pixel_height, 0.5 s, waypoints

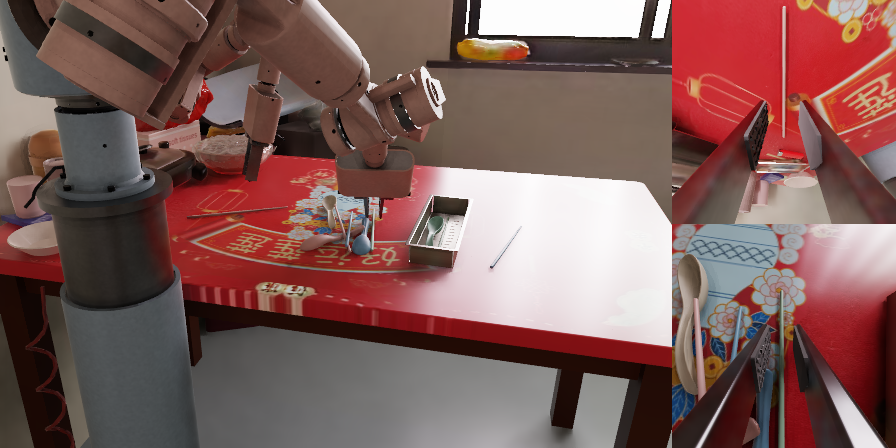R 83 468 1199, 5 81 59, 100 0 -8, 21. L -190 398 1255, -23 97 -6, 30 1 -95, 29. Camera 493, 0 38 92, 100 0 0

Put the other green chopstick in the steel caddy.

R374213020500500500501 L249174092500500501501
